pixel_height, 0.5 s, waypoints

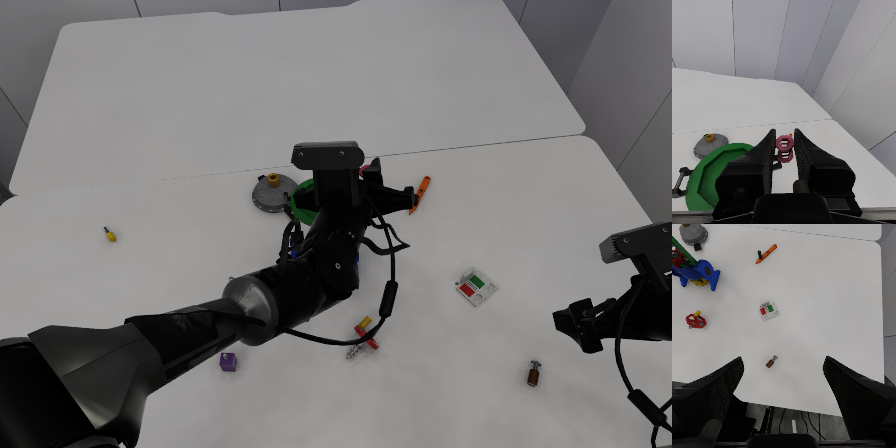R 319 513 261, -15 87 47, 96 1 28, 99. L 39 449 431, 27 26 93, 95 -24 -21, 21. Camera 688, 0 80 60, 100 0 0

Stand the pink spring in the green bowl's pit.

R601308174500500500501 L333170229505471516479
